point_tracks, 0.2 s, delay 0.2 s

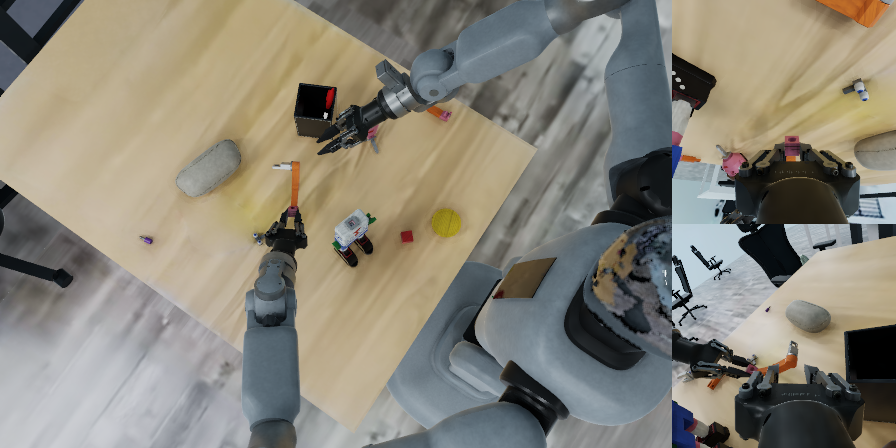R -33 -175 1293, -79 42 44, -8 -79 61, 35. L -99 -29 1336, 9 -62 78, -100 -6 6, 20. Camera 1356, -1 -22 -97
0: (364.8, 119.1, 1.241)
1: (321.8, 154.7, 1.277)
2: (320.3, 137.3, 1.310)
10: (285.1, 245.0, 1.243)
11: (284.5, 210.8, 1.338)
12: (301.7, 211.9, 1.335)

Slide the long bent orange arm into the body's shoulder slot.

0: (369.2, 129.9, 1.270)
1: (321.3, 158.1, 1.289)
2: (322.8, 145.2, 1.331)
10: (285.2, 244.9, 1.243)
11: (288.9, 210.9, 1.337)
12: (297.4, 211.4, 1.336)
